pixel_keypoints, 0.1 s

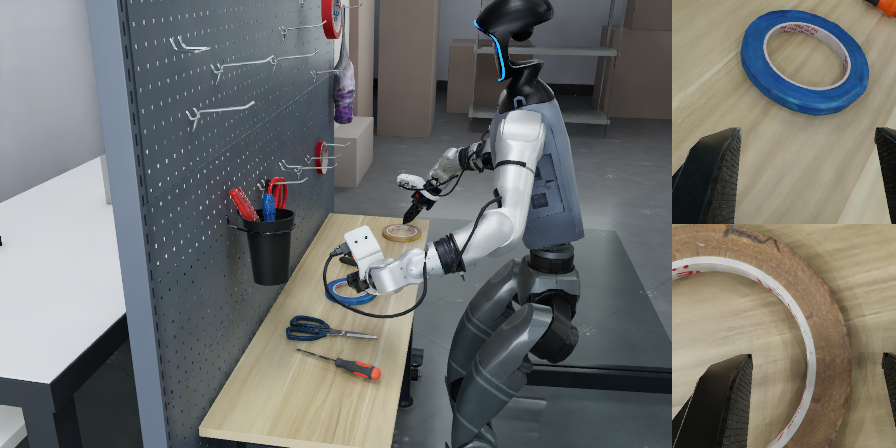R 199 -15 1784, -51 71 49, 40 -31 86, 41. L 49 100 1241, -22 7 97, 90 -36 23, 42. Camera 664, 0 -93 -36

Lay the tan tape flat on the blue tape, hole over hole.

R597448503567501502575489506 L543578500541567501510587499
